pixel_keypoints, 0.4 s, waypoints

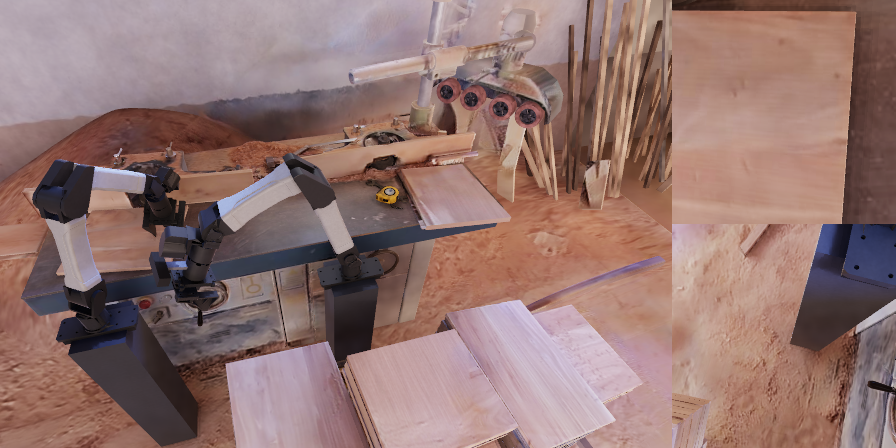R -355 193 993, -43 79 44, -50 -62 61, 74. L -575 34 1280, -19 43 88, 98 -1 21, 74. Camera 927, 0 -72 -69

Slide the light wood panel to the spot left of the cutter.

R380559500372627503362592498 L305501502325529496298528495
